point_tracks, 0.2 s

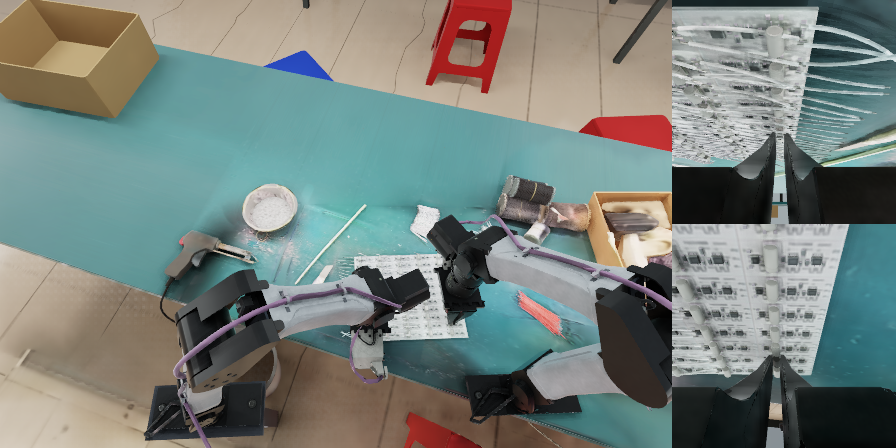R 249 201 795, 0 53 85, 100 -3 2, 6. L 62 162 816, -1 29 96, -100 3 -2, 6. Camera 815, -2 -49 -87
0: (468.3, 296.7, 0.693)
1: (445.2, 317.1, 0.795)
2: (457.2, 316.7, 0.795)
10: (368.8, 290.7, 0.701)
11: (357.8, 297.1, 0.816)
12: (369.5, 296.7, 0.817)

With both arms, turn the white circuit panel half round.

0: (469.6, 297.0, 0.695)
1: (448.8, 315.7, 0.798)
2: (458.0, 315.4, 0.798)
10: (368.2, 291.5, 0.705)
11: (358.2, 298.6, 0.819)
12: (367.1, 298.4, 0.820)
